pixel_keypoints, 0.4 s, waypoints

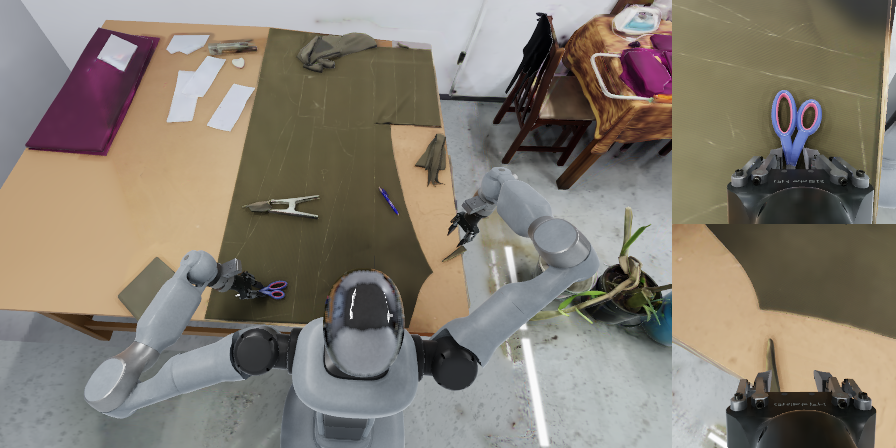R 422 58 1348, -22 59 78, -46 -77 45, 51. L -252 236 1314, 49 35 80, 22 84 -50, 26. Camera 1267, 1 -51 -86

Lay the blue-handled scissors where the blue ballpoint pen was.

R640495502629535505619515500 L405588500429604505428596495
